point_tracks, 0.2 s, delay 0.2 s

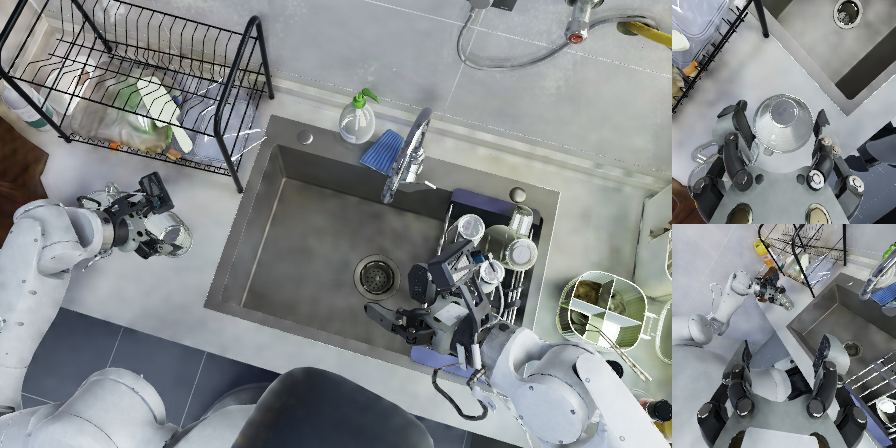R 73 90 781, -75 -39 53, 66 -38 65, 90. L -323 7 1112, 51 -6 86, 48 84 -23, 83. Camera 1173, 0 -27 -96
0: (467.7, 335.3, 0.717)
1: (364.4, 310.8, 0.745)
2: (413.3, 273.4, 0.816)
10: (115.2, 232.0, 1.009)
11: (178.8, 250.8, 1.100)
12: (156.3, 205.2, 1.124)

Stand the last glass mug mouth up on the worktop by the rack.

0: (467.5, 335.3, 0.717)
1: (363.9, 311.1, 0.745)
2: (413.4, 273.3, 0.817)
10: (115.2, 232.0, 1.009)
11: (180.9, 255.2, 1.098)
12: (154.3, 201.1, 1.126)
